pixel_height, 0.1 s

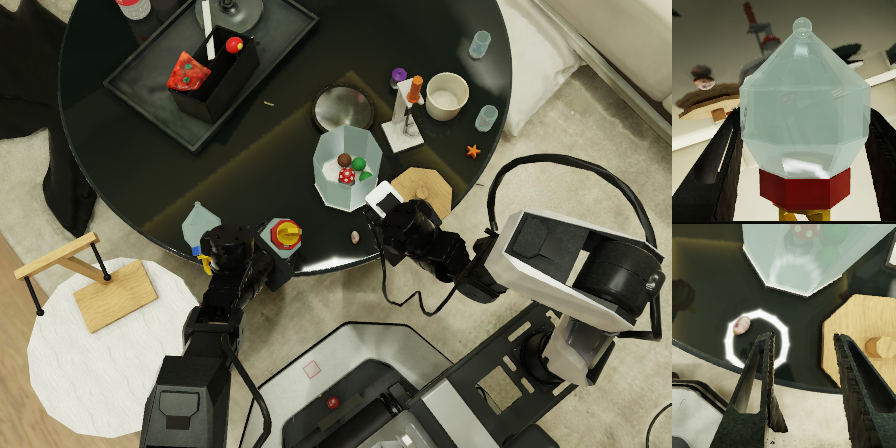R 85 874 275, -38 71 59, 75 -14 65, 31. L -96 908 247, 35 66 67, -68 -31 66, 66. Camera 992, 0 96 29, 100 0 0

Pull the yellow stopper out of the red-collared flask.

R373220136499481498499 L281239084500500500486
